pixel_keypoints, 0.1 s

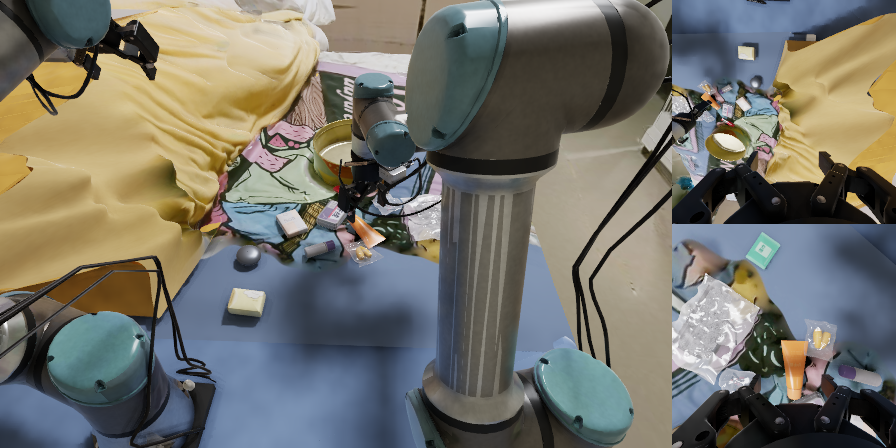R 70 -26 1031, 0 74 68, -79 42 -46, 88. L -338 -239 720, 5 32 95, -100 -3 7, 88. Camera 735, 0 -73 -68

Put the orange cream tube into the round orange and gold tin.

R531422502545471502511500502
